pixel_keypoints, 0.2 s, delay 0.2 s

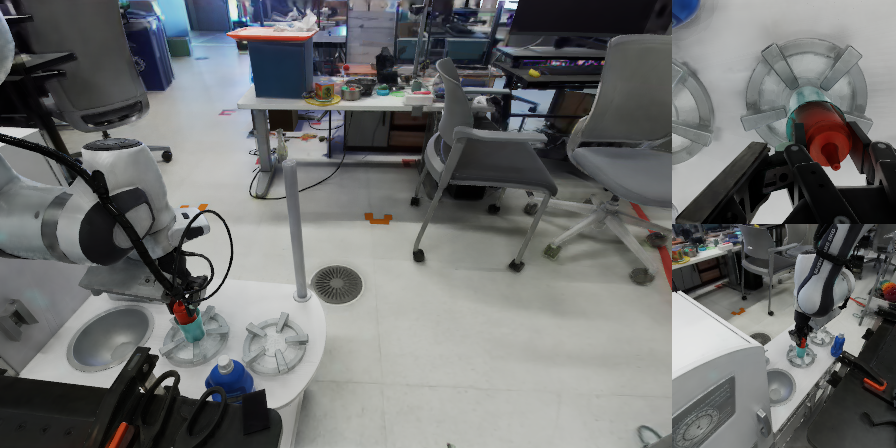R -303 167 645, -1 80 59, -99 -11 12, 35. Camera 622, 1 -80 -60

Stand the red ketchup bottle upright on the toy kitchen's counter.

R314515408340594419330592413
